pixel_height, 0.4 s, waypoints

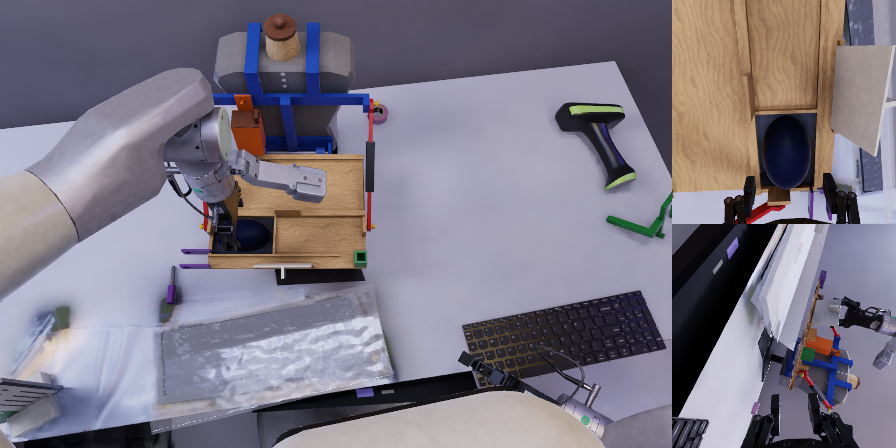R 211 757 86, -83 17 54, -28 -95 -14, 27. L -163 687 294, 0 100 2, 1 2 -100, 66. Camera 848, 0 92 39, 100 0 0

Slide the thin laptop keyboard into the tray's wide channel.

R504398079494520515499 L235222161500500500501
